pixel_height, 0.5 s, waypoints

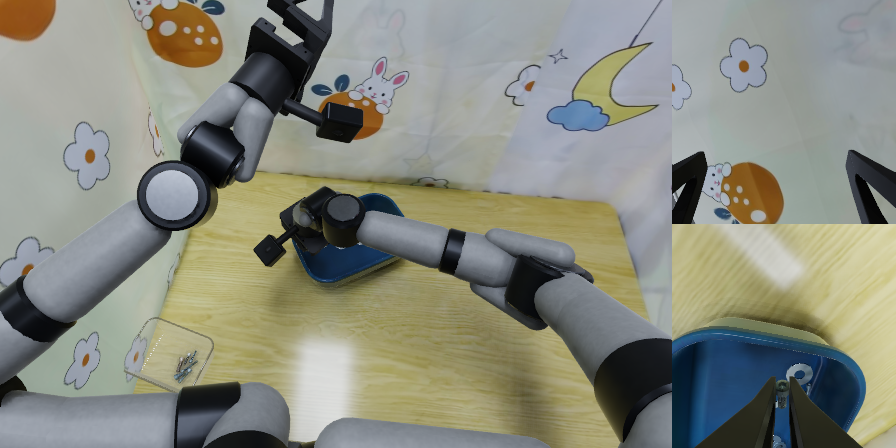R -56 735 416, -8 99 8, -64 -12 76, 8. L -27 283 449, 46 -8 88, -32 91 25, 89. Camera 830, 0 84 54, 100 0 0

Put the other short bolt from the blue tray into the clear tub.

R230308099509463512492 L313025547500500500499
